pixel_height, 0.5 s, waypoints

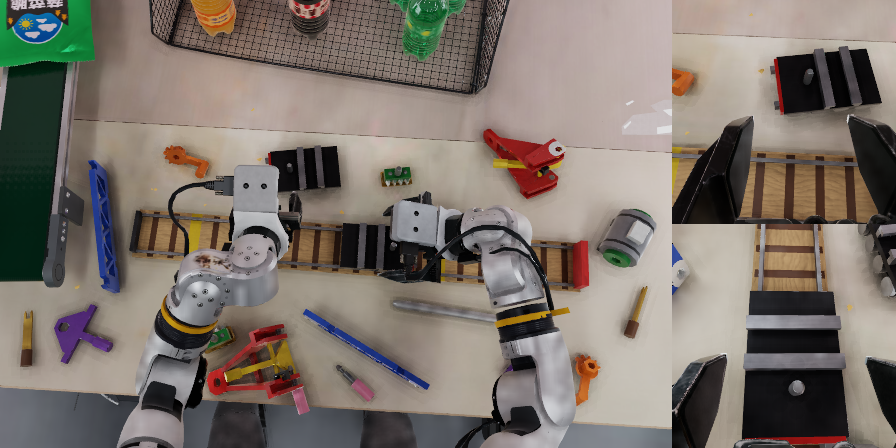R 71 795 187, -71 70 6, 8 0 100, 80. L -85 746 239, 4 67 74, 100 -3 -3, 53. Camera 850, 0 97 26, 100 0 0

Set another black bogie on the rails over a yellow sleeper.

R388243056500500500501 L310185069493485503499
